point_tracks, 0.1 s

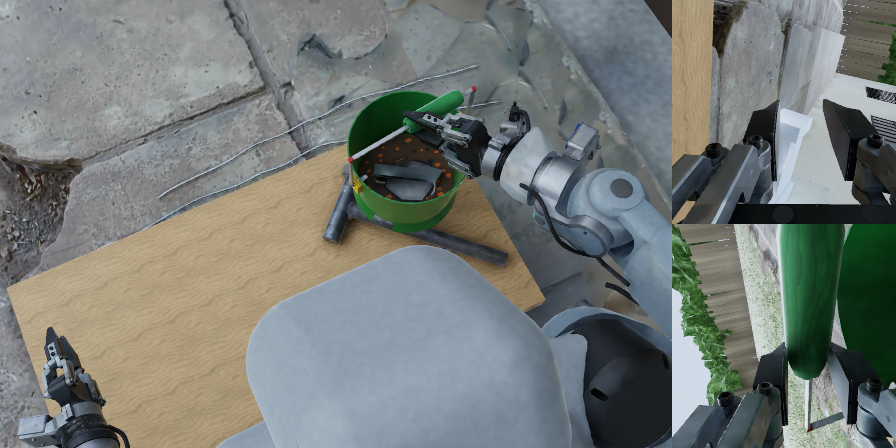R 106 -142 1160, -78 -41 48, 18 58 79, 25. L -381 157 1144, -43 -67 60, -30 -52 -80, 28. Camera 1481, 0 -37 -93
0: (486.8, 153.9, 1.102)
1: (410.2, 110.7, 1.142)
2: (413.9, 132.8, 1.178)
10: (78.7, 409.3, 1.071)
11: (47.1, 331.3, 1.125)
12: (67.0, 345.8, 1.163)

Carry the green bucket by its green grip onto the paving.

0: (524.9, 144.4, 1.110)
1: (450.9, 105.6, 1.162)
2: (451.9, 115.6, 1.178)
10: (78.8, 409.3, 1.071)
11: (46.6, 331.0, 1.124)
12: (67.4, 346.2, 1.164)
